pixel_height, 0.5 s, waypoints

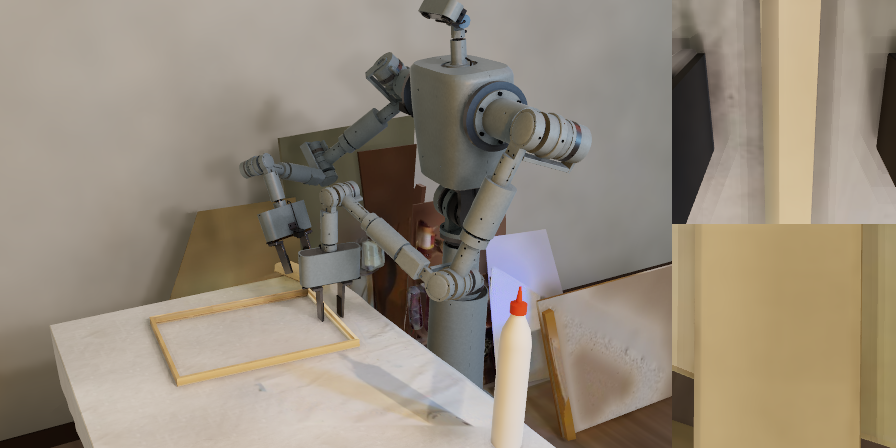R -104 839 1958, 30 91 -29, -70 0 -72, 79. L -14 862 1702, 1 100 -1, 91 -1 40, 46. Camera 875, 0 34 94, 100 0 0

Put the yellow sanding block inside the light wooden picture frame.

R300269024500501500455 L330303042501500501499
